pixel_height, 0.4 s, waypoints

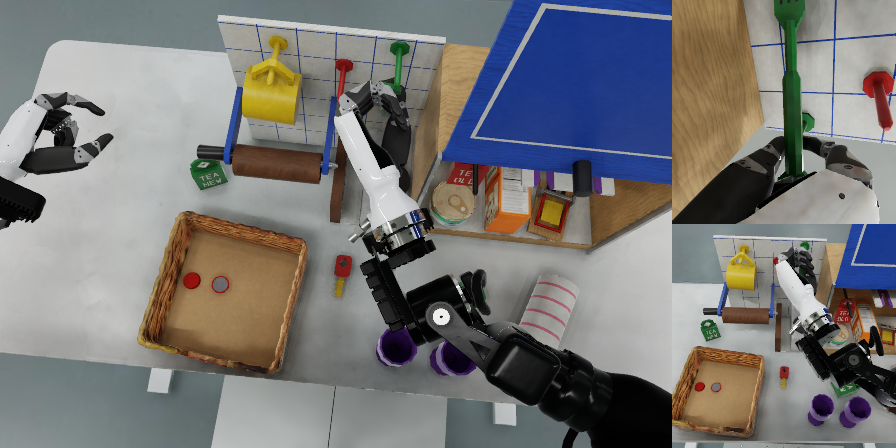R 81 502 342, 46 -3 89, -89 -10 45, 6, tips -3 154 188, -4 164 211, -19 118 166, -41 124 160, -62 131 156. L -294 586 335, 83 35 43, -30 -36 88, 25, tips 13 120 201, 14 165 216, 27 115 170, 49 119 164, 70 124 158. Camera 757, 1 95 32, 100 -1 0

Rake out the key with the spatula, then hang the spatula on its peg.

R396085252510500506494t500500500i500500500m500500500 L104125171500500500504t500500500i500499500m500500500
